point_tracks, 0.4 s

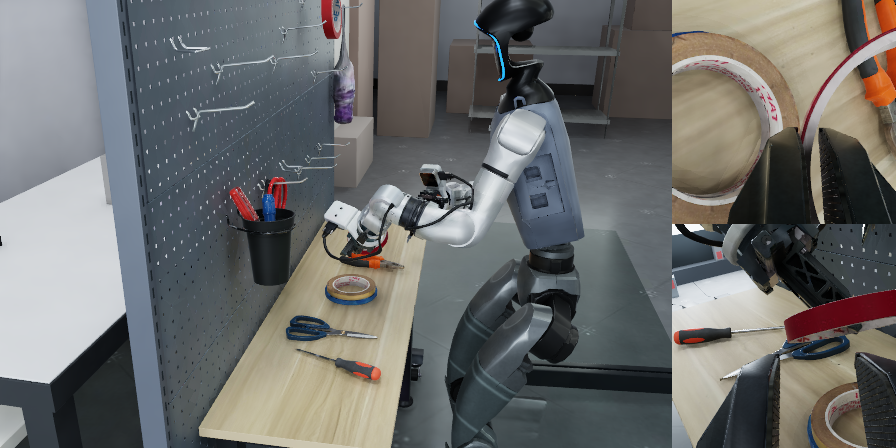R 169 -30 1456, -66 23 -72, -75 -12 65, 23. L 42 53 1387, -21 38 90, 55 -72 42, 5. Camera 664, 0 -93 -36
0: (440.1, 199.7, 1.542)
1: (419.3, 211.6, 1.442)
2: (403.3, 209.5, 1.471)
10: (369.8, 228.1, 1.279)
11: (358.8, 244.4, 1.392)
12: (352.4, 253.1, 1.382)

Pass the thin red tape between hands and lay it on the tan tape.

0: (441.5, 184.6, 1.553)
1: (415.6, 205.1, 1.470)
2: (401.3, 201.7, 1.501)
10: (367.1, 226.1, 1.298)
11: (347.4, 257.1, 1.390)
12: (342.3, 261.9, 1.377)
